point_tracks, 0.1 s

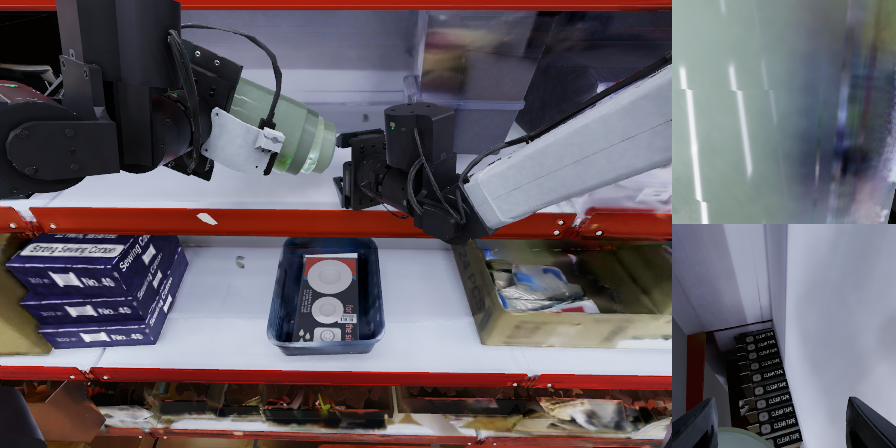R 7 -104 536, -51 -38 77, 1 90 44, 63. L -156 -147 426, 1 -43 90, -40 83 39, 93. Camera 332, 0 -77 -64
0: (387.1, 180.2, 0.443)
1: (340.1, 133.7, 0.517)
2: (340.4, 184.4, 0.554)
10: (171.3, 123.7, 0.318)
11: (203.7, 149.5, 0.449)
12: (226.5, 65.2, 0.404)

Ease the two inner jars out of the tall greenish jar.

0: (386.8, 171.6, 0.434)
1: (339.3, 123.1, 0.505)
2: (338.8, 175.4, 0.544)
10: (171.3, 123.6, 0.318)
11: (207.4, 135.8, 0.441)
12: (222.1, 81.6, 0.412)
